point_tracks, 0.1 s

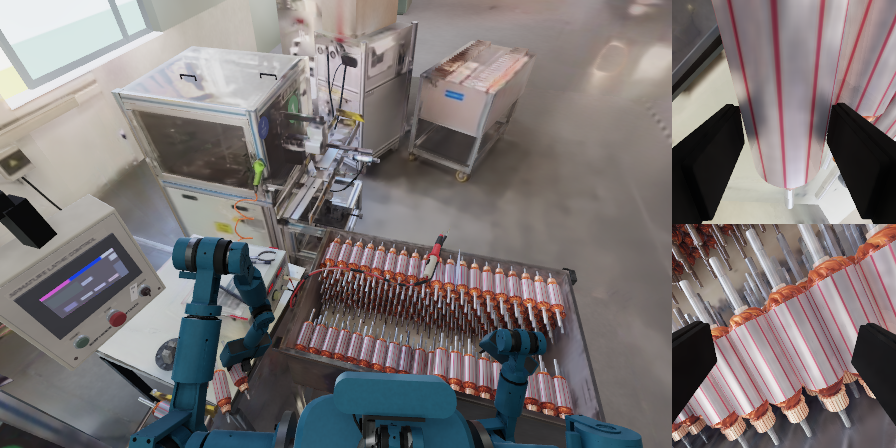R 518 445 1134, 3 48 88, 71 61 -35, 72. L -338 474 1164, -45 67 59, -77 5 -64, 45. Camera 1202, -2 -70 -71
0: (508.4, 353.5, 1.029)
1: (481.3, 348.8, 1.150)
2: (505.8, 369.6, 1.118)
10: (246.7, 347.9, 1.094)
11: (226.8, 367.3, 1.144)
12: (245.2, 361.3, 1.185)

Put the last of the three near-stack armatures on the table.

0: (508.4, 353.5, 1.029)
1: (481.4, 348.8, 1.150)
2: (505.8, 369.6, 1.118)
10: (246.8, 348.6, 1.095)
11: (233.4, 365.8, 1.159)
12: (239.0, 363.9, 1.172)
